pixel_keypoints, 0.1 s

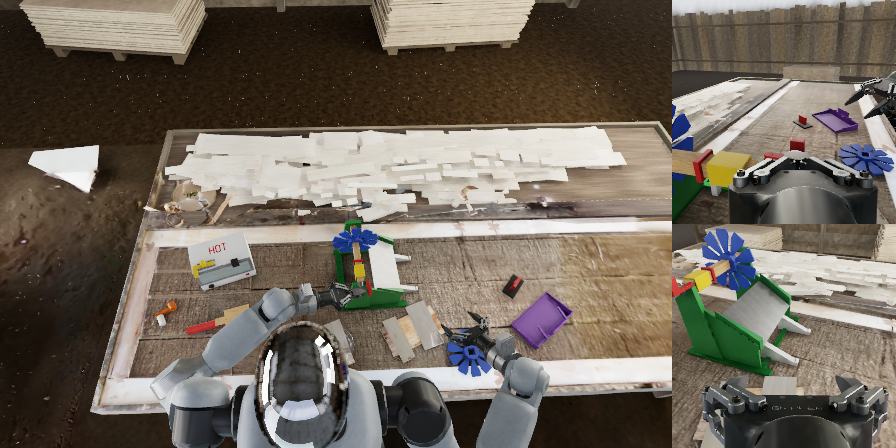R 386 306 1249, -37 -32 87, 91 -33 26, 102. L 97 221 1255, 91 -9 39, 30 80 -52, 0. Camera 1412, 2 -55 -84

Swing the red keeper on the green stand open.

L497609499531604499529596499
